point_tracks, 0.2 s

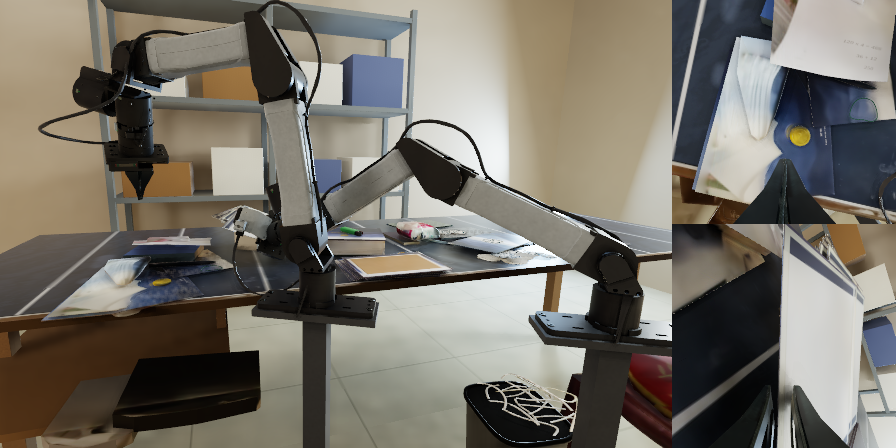R -181 39 929, -55 17 82, 23 -91 34, 14. L -388 -63 741, -21 84 50, 85 -10 53, 0. Camera 275, 1 -98 -19
0: (283.6, 232.3, 0.831)
1: (260.5, 246.3, 0.923)
2: (264.6, 233.3, 0.935)
10: (135.7, 133.8, 0.681)
11: (144.6, 191.8, 0.746)
12: (133.2, 192.4, 0.736)

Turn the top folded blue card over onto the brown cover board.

0: (289.3, 211.5, 0.825)
1: (266.9, 222.2, 0.922)
2: (269.3, 214.7, 0.928)
10: (135.6, 133.8, 0.681)
11: (144.5, 191.8, 0.746)
12: (133.2, 192.4, 0.736)
